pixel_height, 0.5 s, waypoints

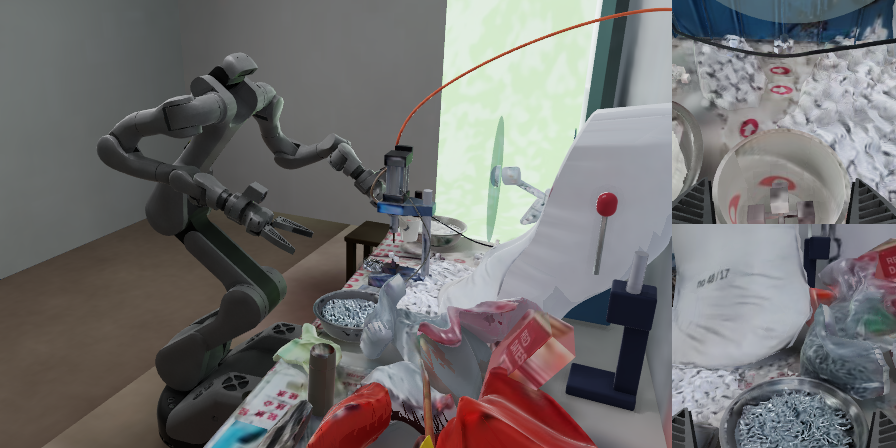R -100 639 1605, 87 37 -32, -35 1 -94, 119. L 259 734 2032, 71 66 -24, -33 1 -94, 93. Camera 877, 0 34 94, 100 0 0

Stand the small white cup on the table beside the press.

L387241085499507501499
